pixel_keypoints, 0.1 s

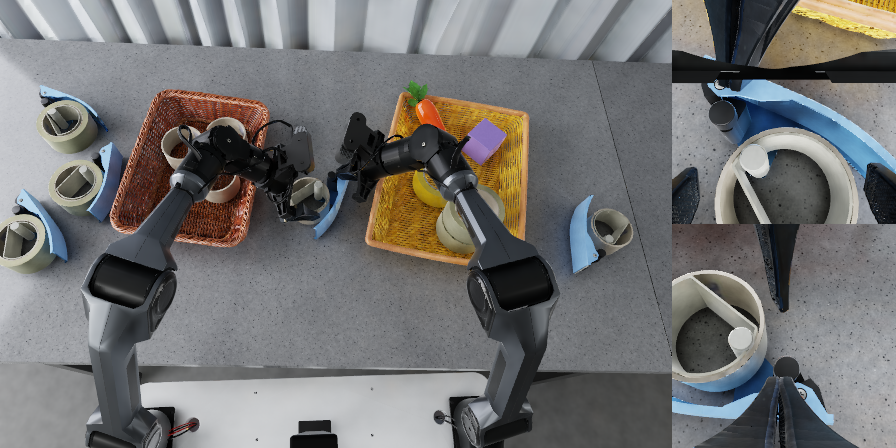R 13 -98 907, -65 12 75, 27 -88 38, 0. L -52 -62 904, 62 24 75, 13 91 -39, 96. Camera 868, 4 -40 -92

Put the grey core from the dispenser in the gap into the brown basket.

R551407511504434507507421508 L428427507477499506470416508
